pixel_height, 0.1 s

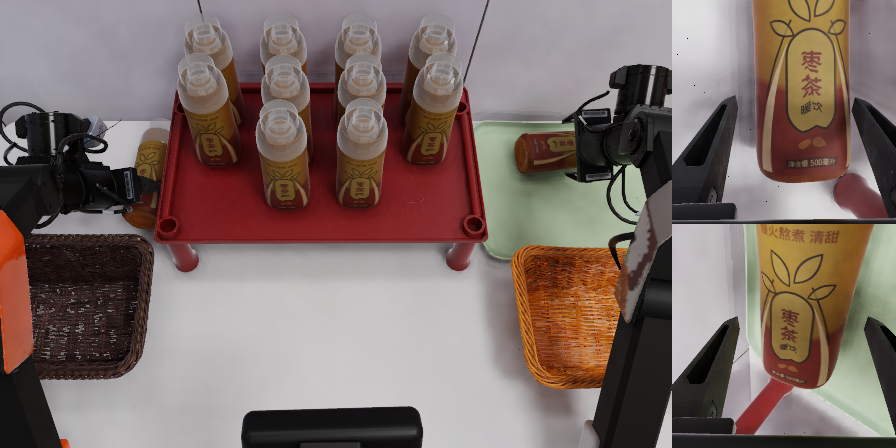R 382 791 550, -10 84 54, 10 54 -83, 78. L -306 803 476, 28 82 49, 95 -31 -3, 70. Camera 862, 1 89 46, 100 -1 0

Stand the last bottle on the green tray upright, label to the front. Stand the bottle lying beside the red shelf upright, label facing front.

R562151052499499500501 L139189052500500501499
